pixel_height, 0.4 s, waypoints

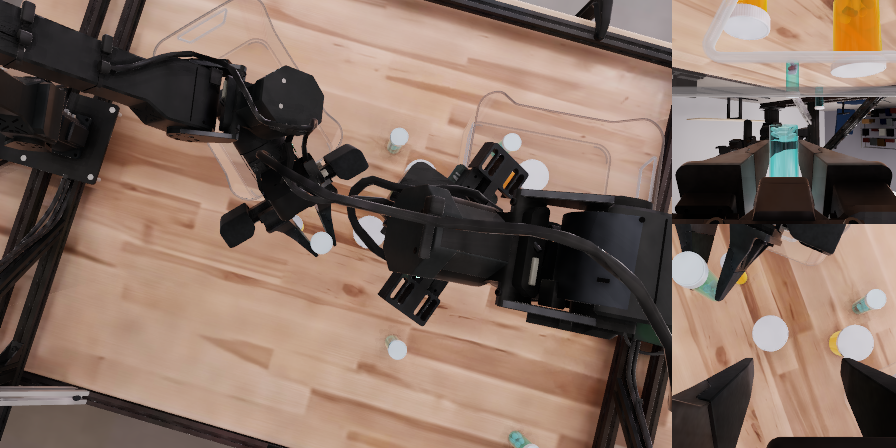R 91 506 39, -30 93 22, 59 0 81, 48. L -15 591 20, 46 42 -78, 86 0 51, 22. Camera 726, 1 100 7, 100 -1 0

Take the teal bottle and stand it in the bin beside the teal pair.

R418223220500500500501 L387221146499459501478
